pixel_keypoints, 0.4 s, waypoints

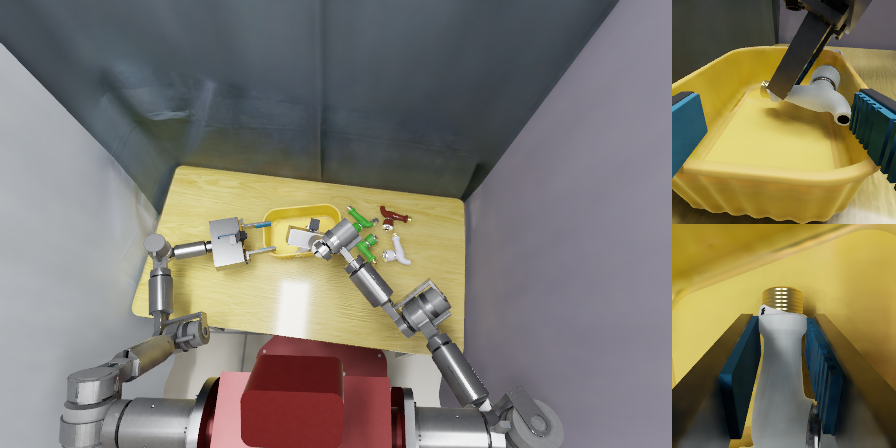R -87 30 1156, -19 -11 98, 95 21 21, 23. L -201 38 1123, 96 -17 22, 24 89 -38, 74. Camera 1124, 1 -39 -92

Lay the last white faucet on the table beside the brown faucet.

R484513445475504452482506448 L393529501436541504431499503
